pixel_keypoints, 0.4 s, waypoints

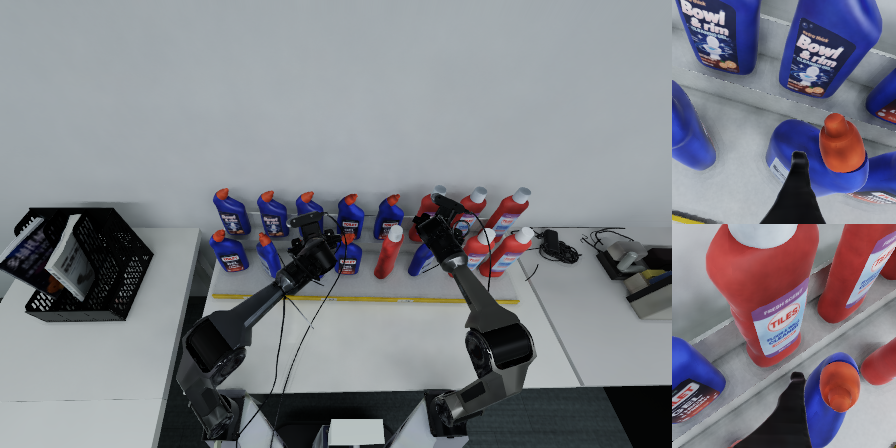R 310 18 853, 39 1 92, 81 47 -35, 67. L -65 47 828, -15 -12 98, 96 -26 11, 66. Camera 947, 3 -62 -79

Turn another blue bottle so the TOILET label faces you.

R597512523590503517613522520 L482534521493514519463529515
